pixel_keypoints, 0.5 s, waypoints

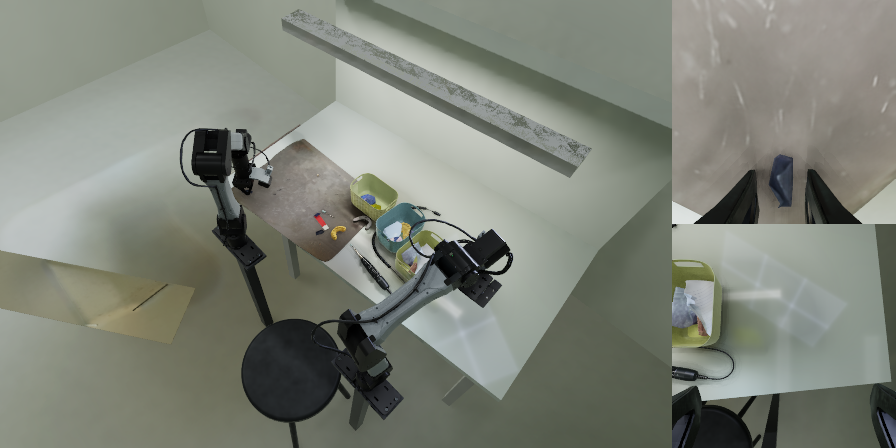R 318 132 990, 36 22 91, 70 58 -41, 98. L -329 -132 1534, 1 57 82, -9 82 -56, 30. Camera 1207, 0 -57 -82

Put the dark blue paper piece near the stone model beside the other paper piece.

R627573500 L416408457421452458422433463
